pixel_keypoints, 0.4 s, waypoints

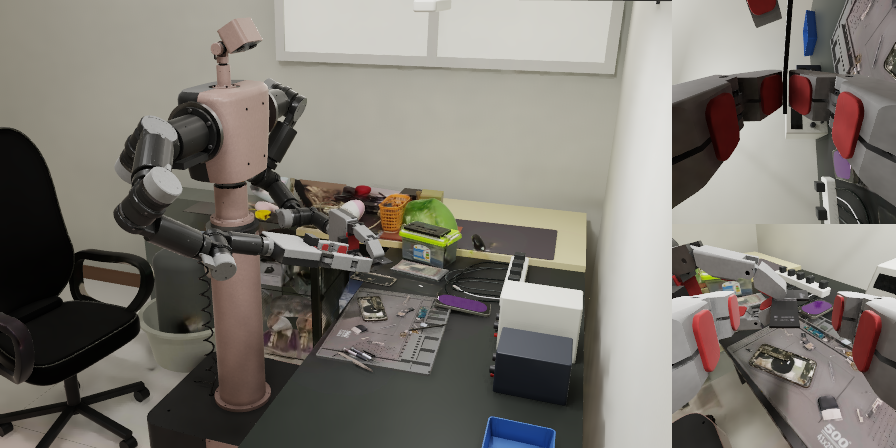R 53 90 1772, 83 13 54, 49 31 -82, 105. L 120 98 1813, 47 30 -83, 3 94 35, 9. Camera 868, 0 -94 -34

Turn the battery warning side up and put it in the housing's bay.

R475548506507537501525567494 L521532499542557497544546501
